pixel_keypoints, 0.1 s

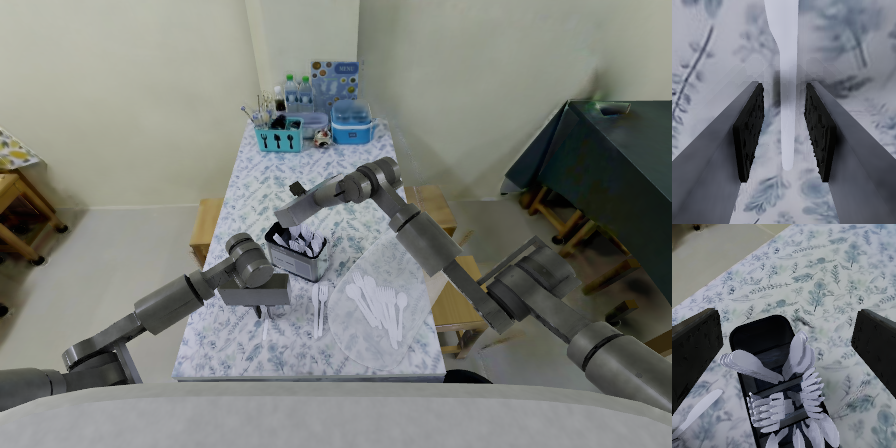R -122 -45 860, -51 7 86, 71 -52 47, 76. L -199 250 898, 0 65 76, 100 -1 1, 23. Base. Head 0 49. Camera 868, 0 -66 -76

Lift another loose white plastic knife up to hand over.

R474468501440492499469463503 L422601500437633500422633500 B500500500 E500499
